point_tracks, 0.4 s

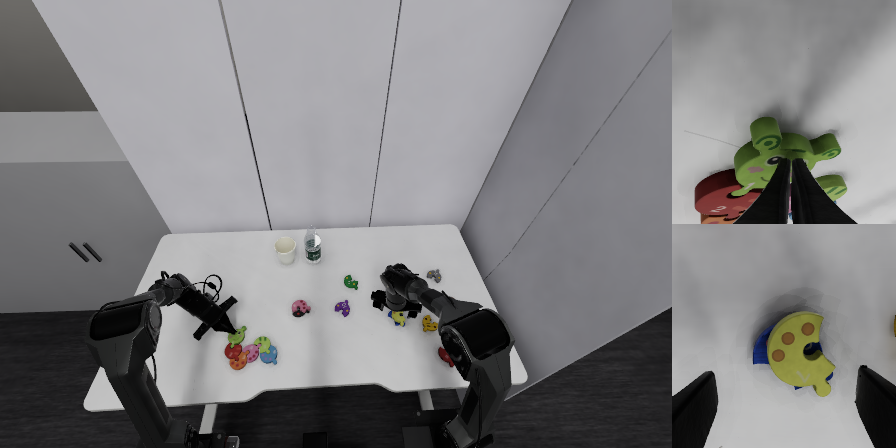R 184 265 887, 15 59 79, 93 18 -31, 76. L -313 320 870, 51 70 50, 66 -69 30, 0. Camera 880, 1 -69 -72
0: (396.4, 294.7, 0.792)
1: (380.5, 305.8, 0.902)
2: (411.5, 314.4, 0.873)
10: (203.1, 307.8, 0.810)
11: (235.0, 327.2, 0.873)
12: (229.9, 332.5, 0.867)

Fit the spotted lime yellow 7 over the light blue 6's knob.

0: (398.1, 293.8, 0.797)
1: (385.1, 300.6, 0.915)
2: (411.4, 319.5, 0.866)
10: (203.5, 308.7, 0.812)
11: (234.9, 328.3, 0.875)
12: (229.8, 333.6, 0.869)
